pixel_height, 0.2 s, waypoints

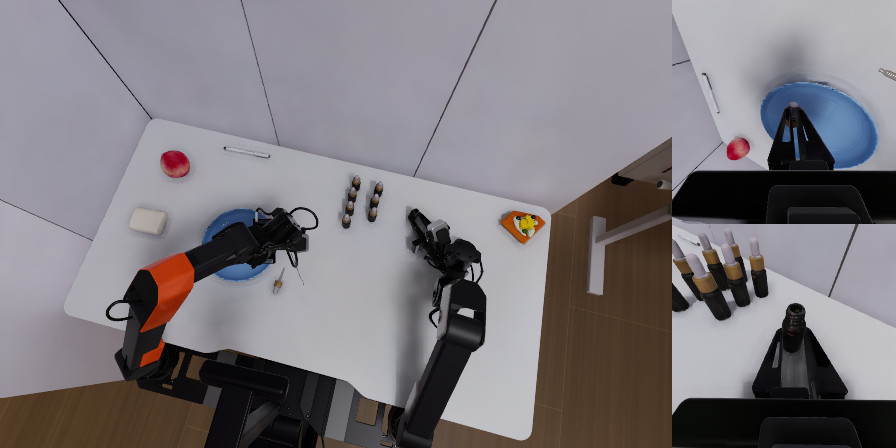R 215 994 341, -45 20 87, 89 -1 46, 22. L -167 943 274, -4 90 43, -2 43 -90, 5. Camera 1021, 0 95 31, 100 0 0

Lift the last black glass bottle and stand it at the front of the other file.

R415217027499501501478 L271240108504495477495
